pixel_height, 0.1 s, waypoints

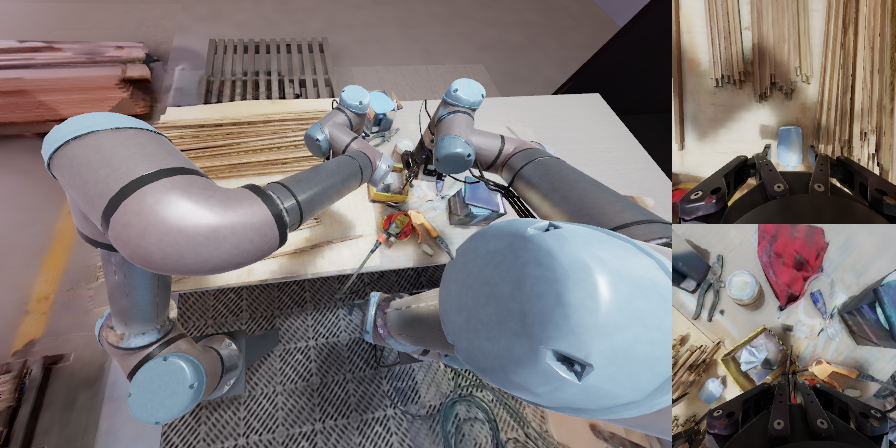R 293 611 425, 0 100 -1, 76 0 -64, 10. L 71 685 490, 1 100 0, -22 0 98, 61. Camera 751, 6 92 38, 100 -6 0

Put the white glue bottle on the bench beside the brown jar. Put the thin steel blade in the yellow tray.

R396176110500504500491 L339172126507478483526
